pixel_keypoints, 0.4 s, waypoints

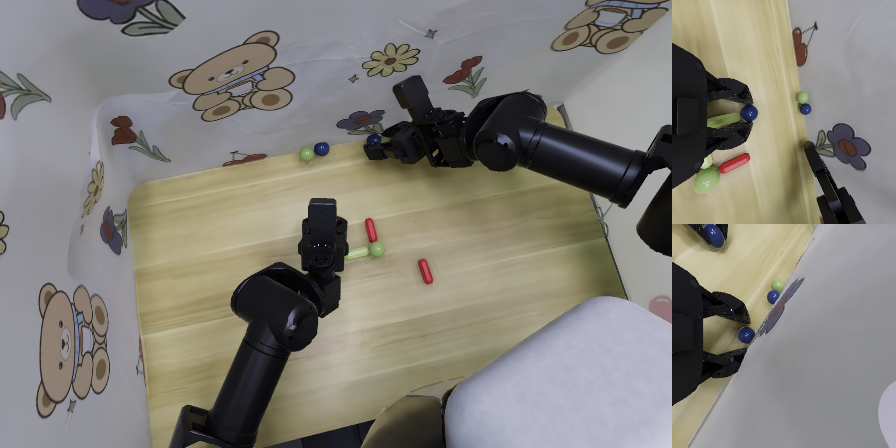R 86 -185 997, -48 -17 86, 72 -63 28, 47. L -22 -10 961, 1 -46 89, 100 2 0, 34. Camera 956, 0 -22 -98

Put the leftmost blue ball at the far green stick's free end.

R572376500535380506542370494 L488536499506493499474493499
